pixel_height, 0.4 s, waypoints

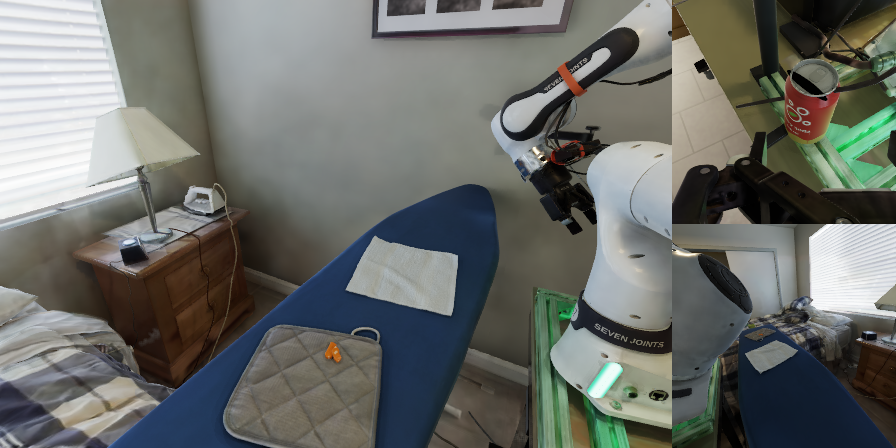R 575 346 694, 41 64 -65, -85 1 -53, 87. Camera 434, 0 43 90, 100 1 0

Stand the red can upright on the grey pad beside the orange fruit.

R620274012492497495500
